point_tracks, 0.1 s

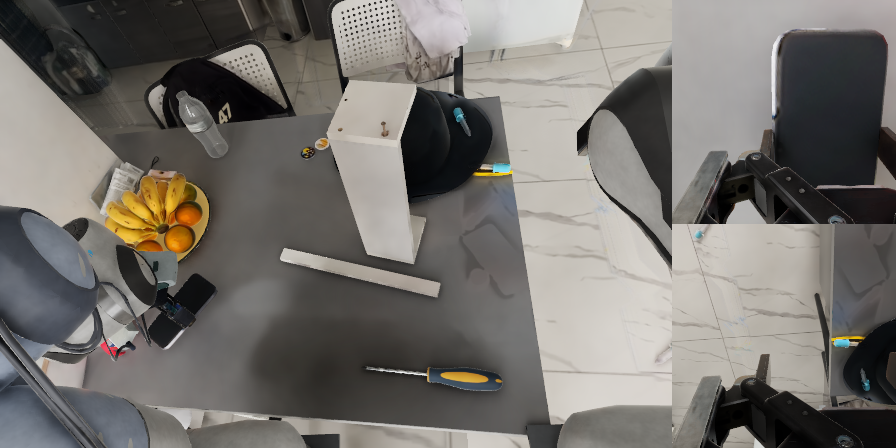R 378 -84 548, 26 24 93, -96 -4 28, 88. L -341 194 940, 19 52 83, -80 -41 44, 78. Camera 868, -21 -51 -83
0: (678.5, 112.0, 0.436)
1: (684.0, 157.4, 0.533)
2: (585.9, 157.9, 0.563)
10: (149.4, 291.4, 0.840)
11: (165.5, 301.9, 0.962)
12: (194.4, 324.4, 0.919)

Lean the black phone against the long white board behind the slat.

0: (659.7, 100.8, 0.448)
1: (675.1, 163.2, 0.535)
2: (577.2, 155.8, 0.573)
10: (152.3, 281.2, 0.803)
11: (176.8, 296.1, 0.917)
12: (193.0, 311.2, 0.891)
